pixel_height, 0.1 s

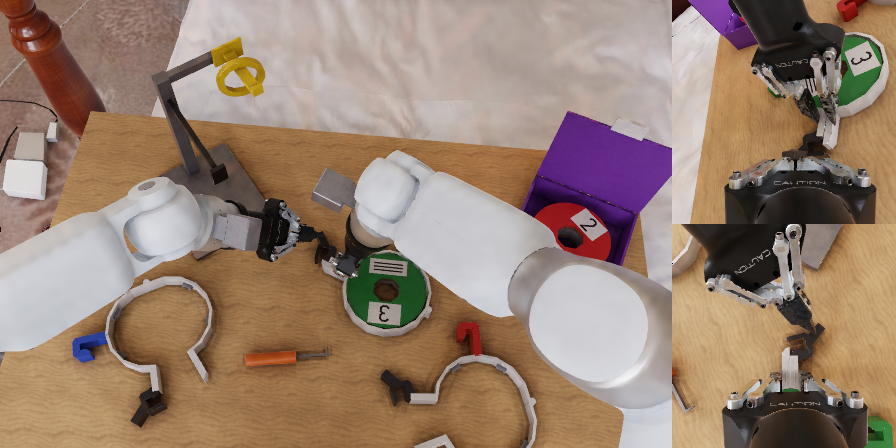R 8 954 437, -21 97 12, 46 -1 89, 20. L -29 931 483, 65 71 29, -17 50 -85, 0. Camera 1076, 0 88 48, 100 0 0

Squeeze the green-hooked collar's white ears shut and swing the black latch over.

R341269121500500500480 L318235145500500500500
